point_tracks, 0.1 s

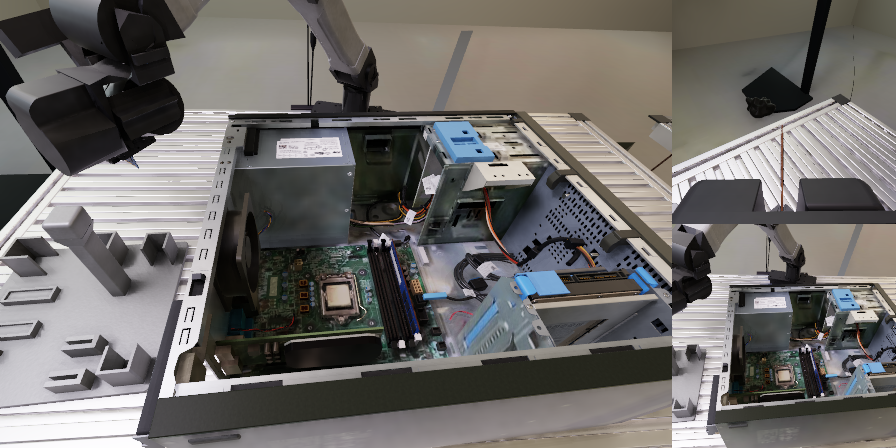R -315 -108 442, -80 -13 58, 51 -65 56, 2. Camera 382, 5 -69 -73
0: (150.7, 146.1, 0.372)
1: (103.7, 151.0, 0.435)
2: (117.9, 142.9, 0.448)

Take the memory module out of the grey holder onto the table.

0: (148.6, 124.7, 0.382)
1: (108.2, 130.4, 0.450)
2: (122.0, 125.2, 0.462)
